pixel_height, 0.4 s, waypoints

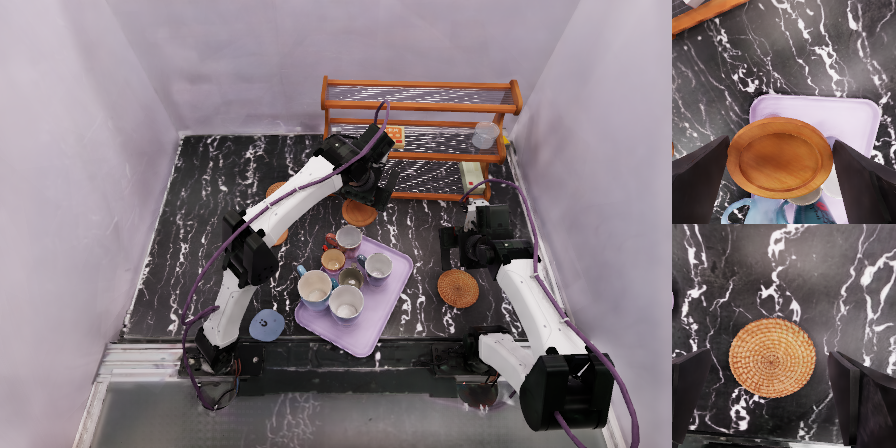R 295 845 412, -4 83 55, 100 0 8, 90. L 48 759 534, 23 88 43, 90 -2 -44, 85. Camera 942, -2 85 52, 100 3 0

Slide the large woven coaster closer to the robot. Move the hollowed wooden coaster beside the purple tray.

R463257097500500500500 L392202112510532494494
